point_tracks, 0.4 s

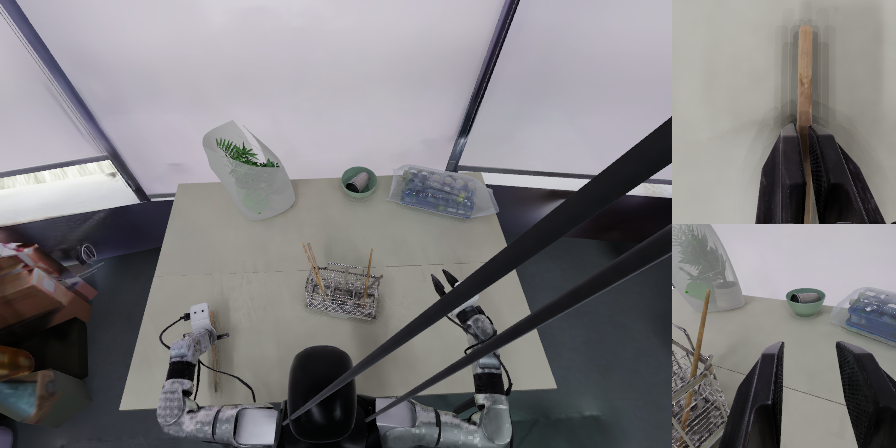R 265 135 954, -39 -71 59, 92 -31 23, 28. L -367 314 1102, -13 12 98, 96 -22 15, 5. Camera 1108, 0 -56 -83
0: (467.4, 316.4, 0.884)
1: (431.3, 279.7, 0.949)
2: (447.2, 273.3, 0.960)
10: (203.0, 337.4, 0.984)
11: (216.3, 329.1, 1.104)
12: (207.6, 331.3, 1.100)

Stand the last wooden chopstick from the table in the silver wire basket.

0: (467.4, 316.3, 0.884)
1: (431.3, 279.7, 0.949)
2: (447.2, 273.2, 0.960)
10: (198.5, 332.3, 0.951)
11: (212.3, 323.6, 1.071)
12: (205.3, 325.4, 1.068)
